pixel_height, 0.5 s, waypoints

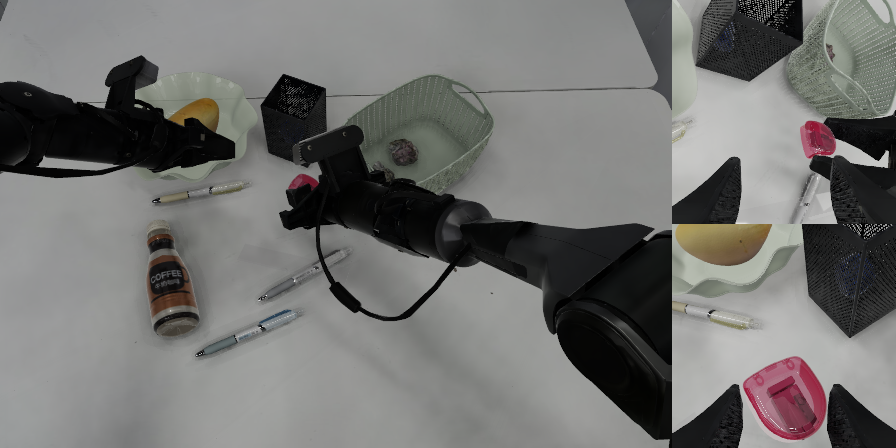R -36 603 410, -50 63 59, 83 15 54, 41. L -153 532 420, 67 65 36, 74 -59 -33, 44. Camera 695, 0 86 51, 100 0 0

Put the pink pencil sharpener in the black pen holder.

R291186121537483529487 L223163153495504475501
